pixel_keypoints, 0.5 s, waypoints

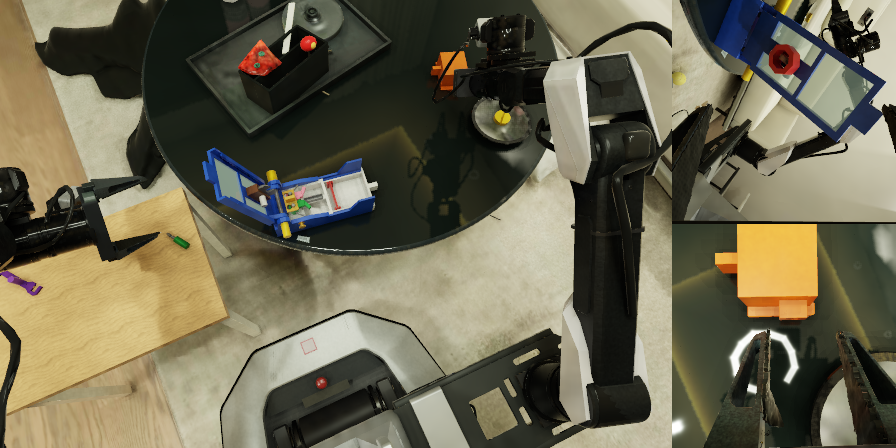R 272 -291 828, -5 -35 93, 100 -7 3, 36. L -293 -21 631, 82 -29 50, 8 -80 -60, 100. Camera 742, 0 -34 -94

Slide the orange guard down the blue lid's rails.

R656291504617290503647288503 L221519496301429503318532495
